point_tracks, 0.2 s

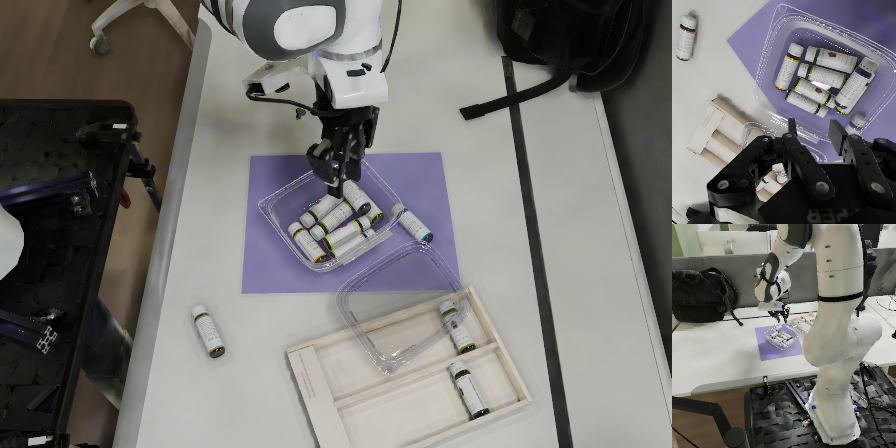R 12 -59 898, 1 74 68, 54 -57 61, 41. Camera 878, 0 -53 -85
0: (344.6, 107.2, 0.817)
1: (332.4, 193.2, 0.879)
2: (355.9, 169.9, 0.917)

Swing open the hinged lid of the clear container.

0: (353.8, 108.6, 0.832)
1: (337.1, 184.6, 0.911)
2: (366.6, 162.4, 0.939)
